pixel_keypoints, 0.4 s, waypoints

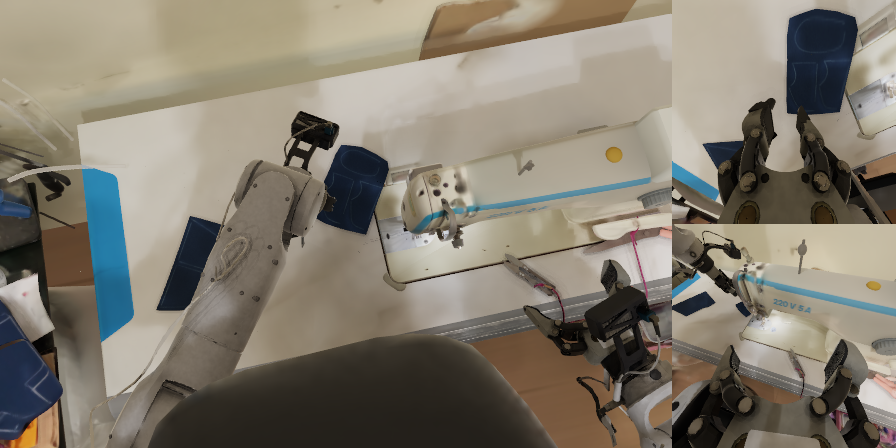R 311 79 831, -45 -74 50, 87 -47 10, 121. L -39 -51 1021, 13 -7 99, 94 34 -10, 27. Camera 1035, 0 -25 -97

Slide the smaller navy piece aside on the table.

L466469544490473539468460539
